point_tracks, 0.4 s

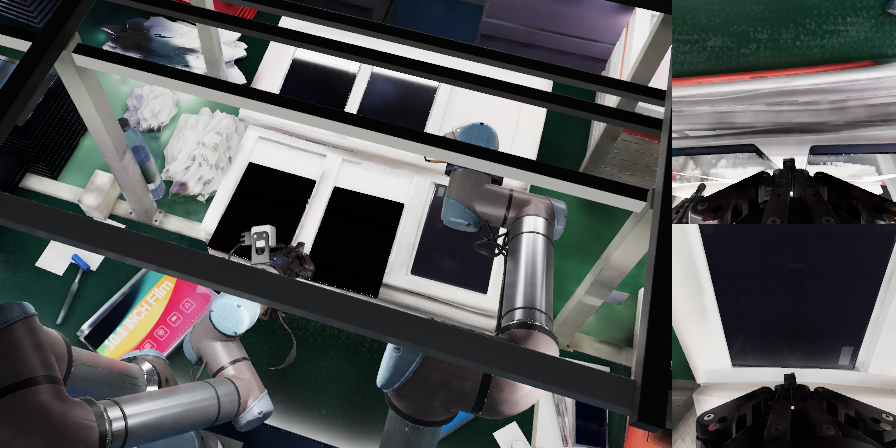R 313 -95 1527, 17 18 97, -95 -22 21, 1. L -79 51 1428, 33 -34 88, -91 -37 19, 1. Camera 1493, 0 -46 -89
0: (474.9, 168.6, 1.410)
1: (477.9, 183.0, 1.524)
2: (468.9, 181.2, 1.529)
10: (276.0, 270.8, 1.322)
11: (294.6, 246.3, 1.430)
12: (303.3, 249.9, 1.426)

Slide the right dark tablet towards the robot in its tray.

0: (473.5, 174.1, 1.414)
1: (476.4, 188.1, 1.528)
2: (467.7, 186.3, 1.532)
10: (275.8, 271.4, 1.324)
11: (294.3, 247.2, 1.432)
12: (302.7, 250.8, 1.428)
